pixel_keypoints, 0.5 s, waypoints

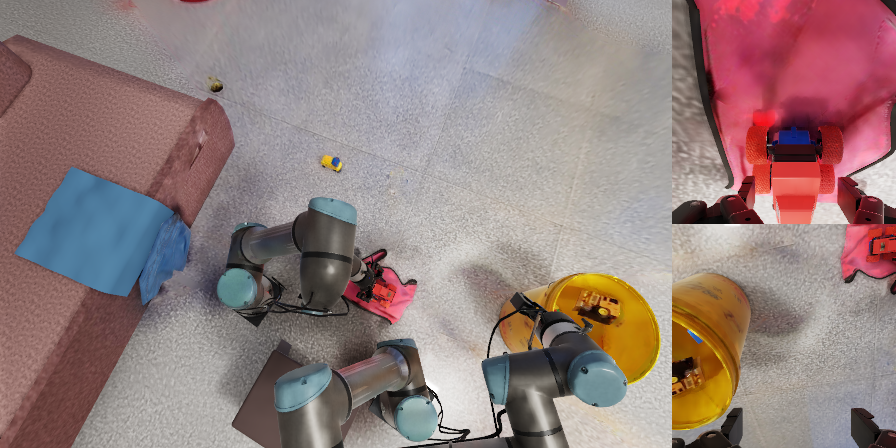R 474 196 812, 26 -13 96, -83 -53 15, 87. L 161 246 1297, 51 48 71, 45 -85 25, 70. Camera 1386, 0 -29 -96

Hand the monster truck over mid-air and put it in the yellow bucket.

L529581502544595495541601509
